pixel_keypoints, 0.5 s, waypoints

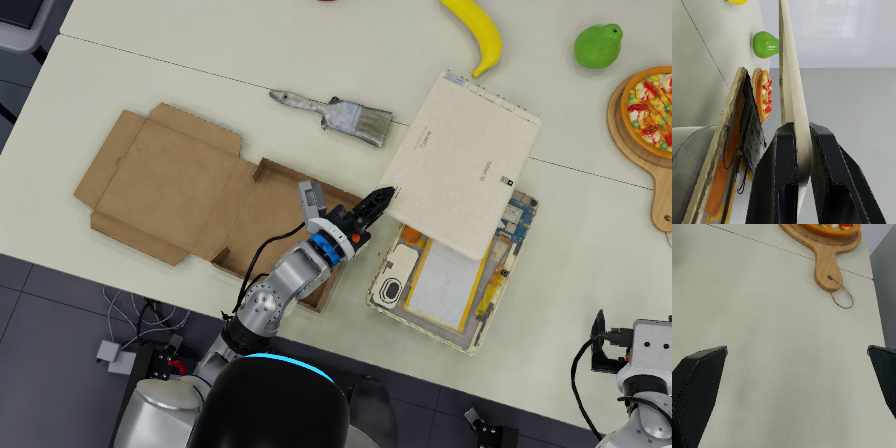R 404 129 818, 24 -67 70, 96 6 -28, 82. L 70 -40 825, 72 -63 27, 8 -32 -95, 7. Camera 924, 0 -27 -96

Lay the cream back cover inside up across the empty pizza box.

R808759500778641491818646509 L472541480540449477536454470
